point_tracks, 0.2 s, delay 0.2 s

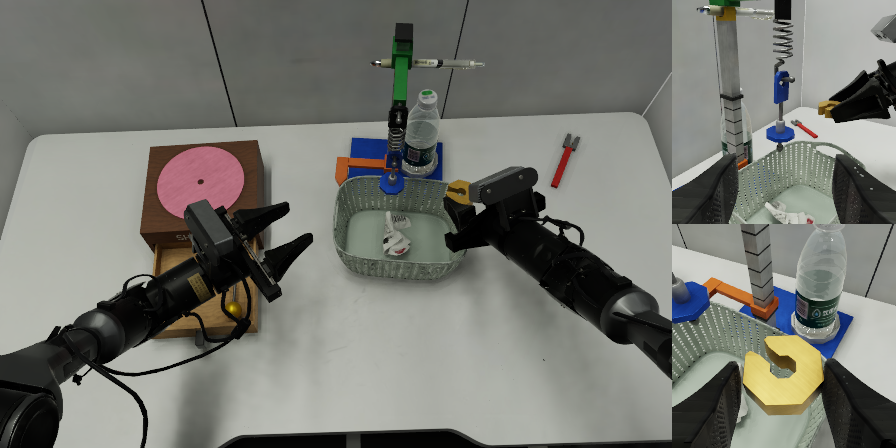R 183 -35 810, -39 -44 81, 89 -40 21, 40. L -57 1 745, 82 -49 29, 57 71 -42, 48. Camera 880, -3 -48 -88
0: (520.3, 238.0, 0.712)
1: (447.3, 207.3, 0.803)
2: (483.3, 190.6, 0.816)
10: (210.3, 272.2, 0.710)
11: (306.4, 243.8, 0.731)
12: (278.6, 206.8, 0.759)

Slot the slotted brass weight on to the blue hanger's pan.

0: (496.4, 224.7, 0.704)
1: (426.2, 194.2, 0.793)
2: (455.6, 179.2, 0.804)
10: (210.3, 272.2, 0.710)
11: (306.5, 243.9, 0.731)
12: (278.5, 206.7, 0.759)
